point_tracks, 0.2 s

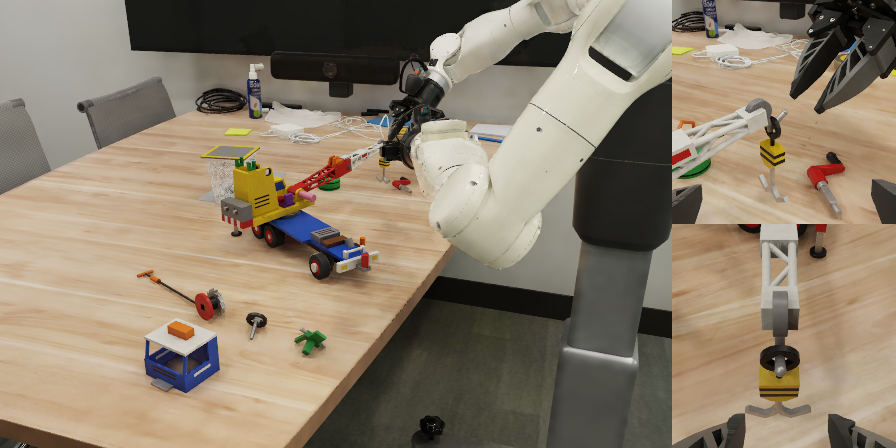R 144 -190 1528, -53 81 -26, -72 -28 63, 29. L 143 -150 1360, -14 -12 98, 99 -6 13, 70. Camera 529, -1 -93 -38
0: (424.7, 101.8, 1.559)
1: (407.1, 143.5, 1.512)
2: (390.4, 139.3, 1.543)
10: (421.7, 151.8, 1.242)
11: (427.2, 149.7, 1.366)
12: (384.5, 151.8, 1.354)

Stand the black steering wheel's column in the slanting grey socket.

0: (424.3, 100.1, 1.550)
1: (403.5, 141.6, 1.511)
2: (391.6, 138.5, 1.534)
10: (420.7, 152.2, 1.238)
11: (420.8, 151.6, 1.361)
12: (389.0, 152.1, 1.352)
